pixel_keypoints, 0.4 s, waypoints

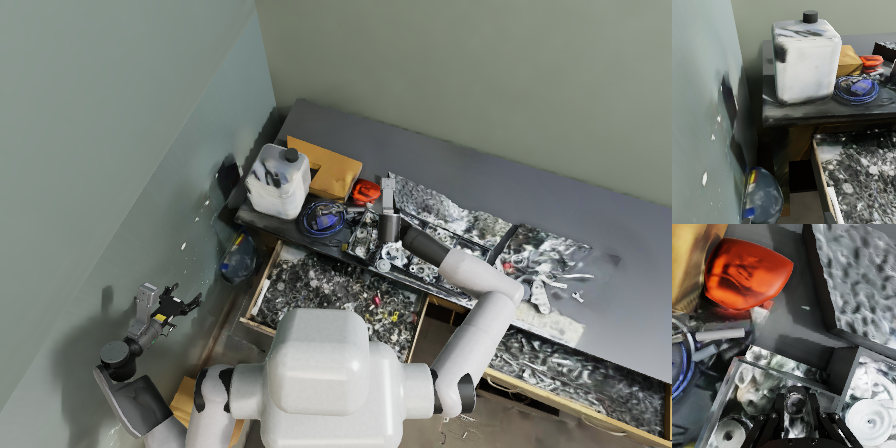R 156 -1 1332, 5 -2 100, 100 9 -5, 22. L -432 197 1155, 31 -48 82, 92 37 -13, 70. Camera 1293, 0 -40 -91

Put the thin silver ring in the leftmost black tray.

R549502503541500502551502503
